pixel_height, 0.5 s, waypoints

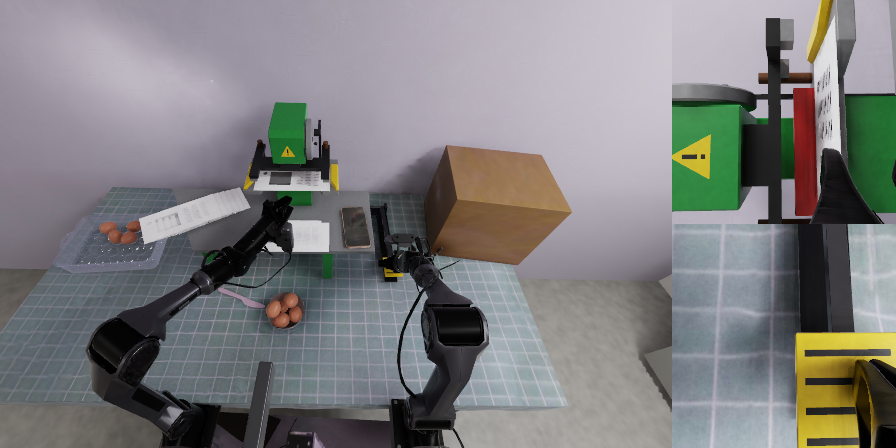R 225 815 495, -1 86 51, 100 0 1, 0. L -118 590 543, 49 0 87, -1 100 0, 32. Camera 893, 2 78 63, 100 -3 0

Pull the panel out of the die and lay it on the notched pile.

R396265085494500500500 L288205303500500500501
